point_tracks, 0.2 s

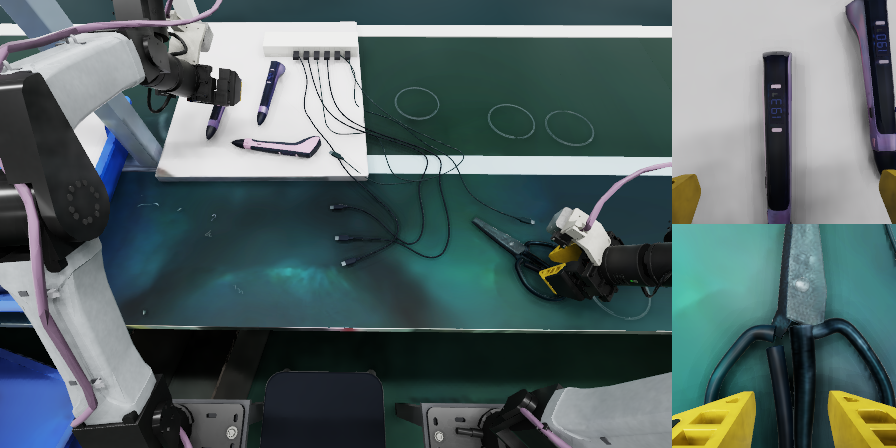R 368 72 561, -39 13 91, 64 -68 37, 38. L -250 -266 648, 13 -22 97, 98 15 -9, 93. Camera 563, 0 -45 -89
0: (639.1, 265.4, 0.452)
1: (545.6, 278.9, 0.551)
2: (559.2, 254.1, 0.572)
10: (171.4, 74.9, 0.532)
11: (236.1, 91.8, 0.643)
12: (181.4, 85.0, 0.654)

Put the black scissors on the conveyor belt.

0: (631.7, 266.1, 0.461)
1: (540.9, 278.9, 0.560)
2: (554.7, 254.4, 0.581)
10: (161.7, 75.3, 0.505)
11: (230.7, 94.7, 0.618)
12: (173.1, 87.8, 0.627)
